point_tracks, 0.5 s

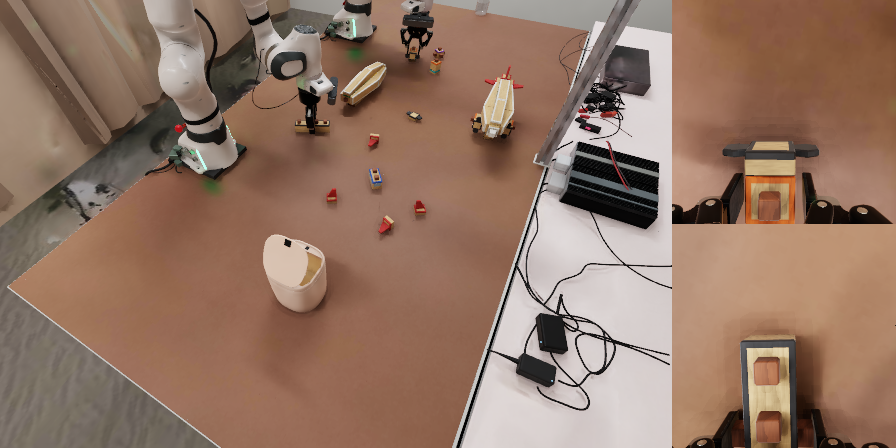R -86 -359 1354, 3 63 78, -5 78 -62, 55. L 344 -766 1626, -2 66 75, -97 -18 14, 45. Camera 848, -3 -62 -78
0: (310.2, 98.2, 1.260)
1: (313.8, 121.1, 1.377)
2: (311.9, 133.5, 1.331)
10: (418.2, 23.1, 1.537)
11: (405.9, 51.2, 1.631)
12: (420.5, 52.9, 1.622)

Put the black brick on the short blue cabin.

0: (316.4, 83.9, 1.166)
1: (317.9, 113.2, 1.270)
2: (320.0, 118.9, 1.249)
10: (418.2, 23.1, 1.537)
11: (406.0, 51.2, 1.631)
12: (420.5, 52.9, 1.622)
